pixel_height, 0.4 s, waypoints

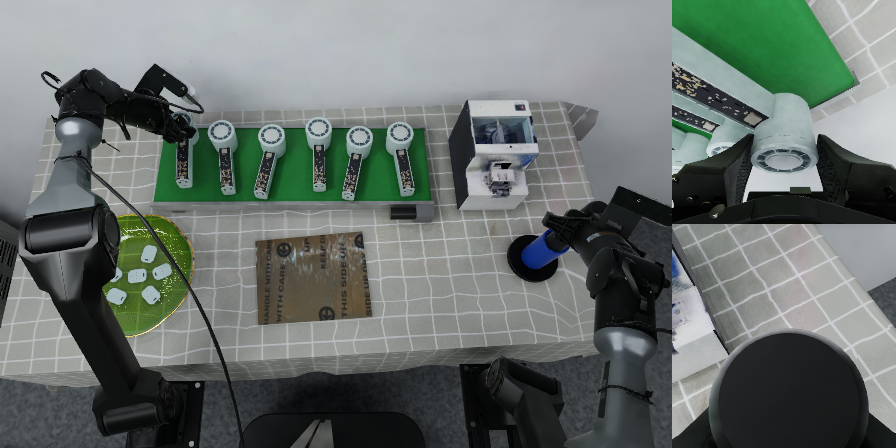R 415 660 276, 29 73 62, 91 1 -42, 37. L -302 739 518, 32 87 37, -77 1 64, 52. Camera 857, 1 92 38, 100 -1 0

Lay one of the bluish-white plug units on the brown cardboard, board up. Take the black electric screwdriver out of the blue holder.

R603204254506500497463 L207138169501472499487
